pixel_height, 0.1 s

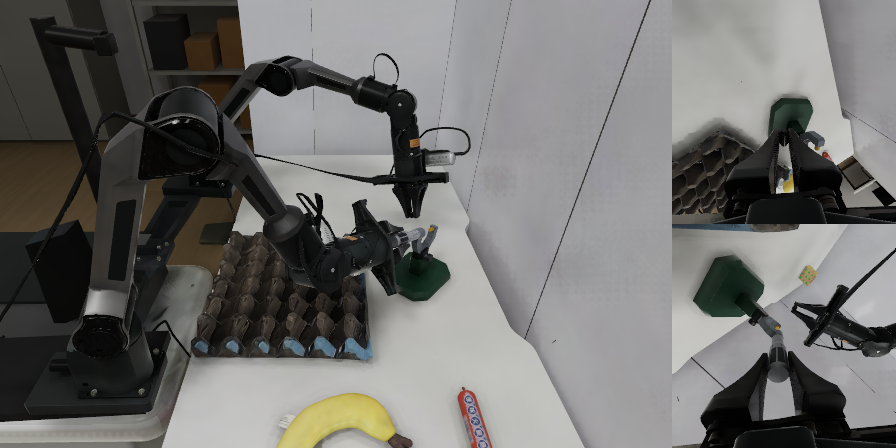R 113 449 618, 64 30 71, -35 -70 62, 24. L 165 487 772, 14 93 -33, 83 -29 -48, 11. Camera 598, 0 56 83, 100 0 0

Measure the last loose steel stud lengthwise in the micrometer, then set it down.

R399239149499499500493 L398214074522493513489
